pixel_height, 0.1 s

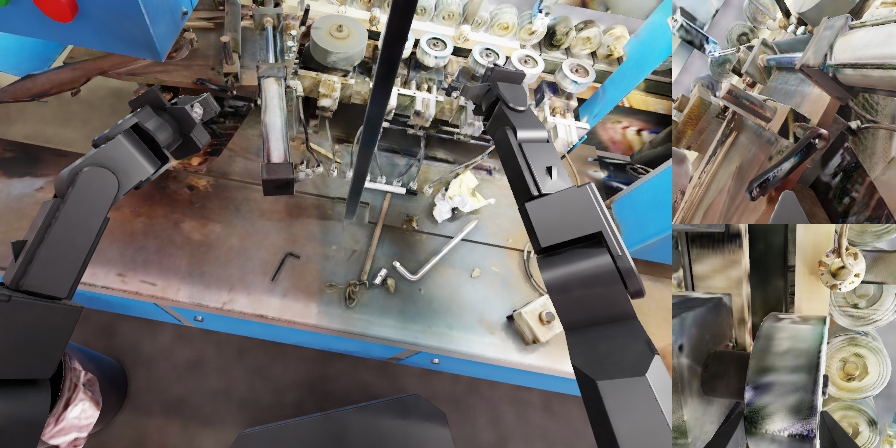R 380 516 638, 8 20 98, 2 -98 20, 32. L -176 446 436, 34 26 90, 53 74 -41, 0. Camera 766, 8 89 44, 100 -9 0

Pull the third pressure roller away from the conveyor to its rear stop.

R487074248500499500492 L200099320
